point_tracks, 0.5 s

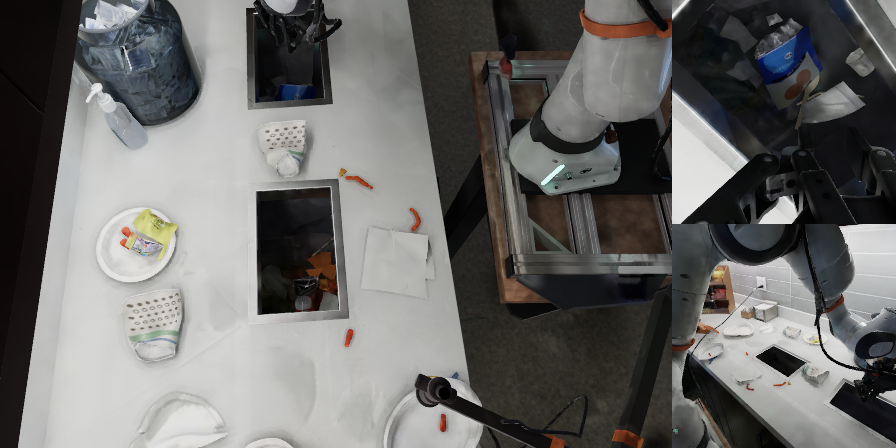R -110 -398 1068, 0 36 93, 80 56 -22, 31. Camera 904, 0 -36 -93
0: (280.2, -0.1, 0.956)
1: (277.4, 37.7, 1.073)
2: (295.1, 48.7, 1.062)

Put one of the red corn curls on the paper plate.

0: (281.4, -0.3, 0.953)
1: (278.3, 37.6, 1.071)
2: (296.1, 48.6, 1.059)
